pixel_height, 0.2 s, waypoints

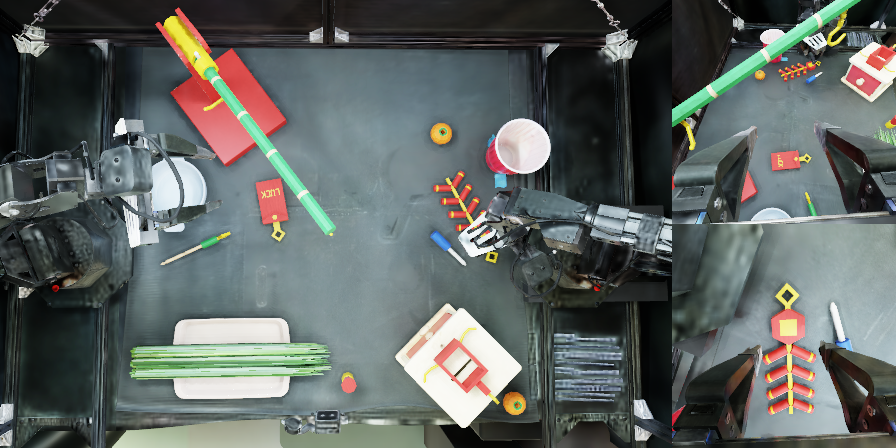R 307 948 42, 11 98 -17, -87 2 -49, 56. L -151 663 101, 86 50 12, 14 1 -99, 56. Camera 1005, 2 100 6, 100 -2 0

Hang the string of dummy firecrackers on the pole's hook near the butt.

R487237040499500500501 L210180342500500500501
